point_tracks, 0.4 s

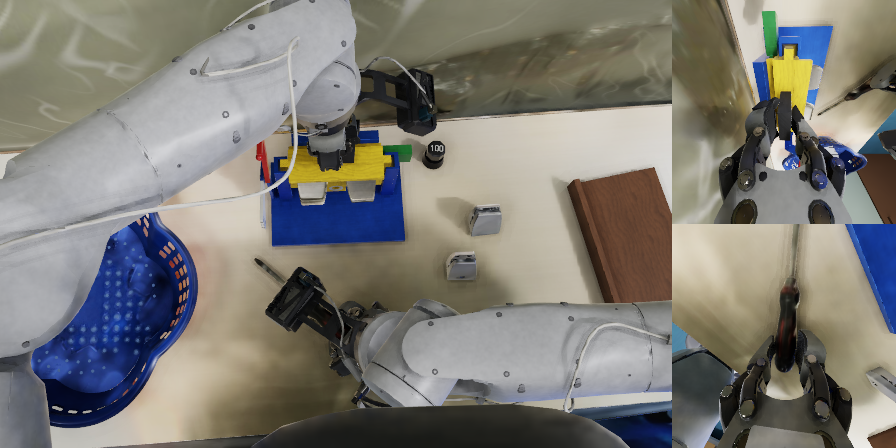R 11 142 877, -30 5 95, 58 -78 22, 29. L -2 -89 828, 9 26 96, 4 96 -26, 15. Camera 908, 0 -28 -96
0: (377.3, 344.2, 0.763)
1: (333.2, 348.6, 0.872)
2: (354.9, 317.7, 0.883)
10: (324.3, 110.4, 0.712)
11: (334.8, 165.0, 0.823)
12: (333.6, 138.2, 0.832)

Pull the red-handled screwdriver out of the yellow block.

0: (377.5, 344.2, 0.763)
1: (327.4, 357.4, 0.868)
2: (361.0, 309.6, 0.885)
10: (324.4, 110.4, 0.712)
11: (334.6, 159.2, 0.825)
12: (333.9, 144.0, 0.830)
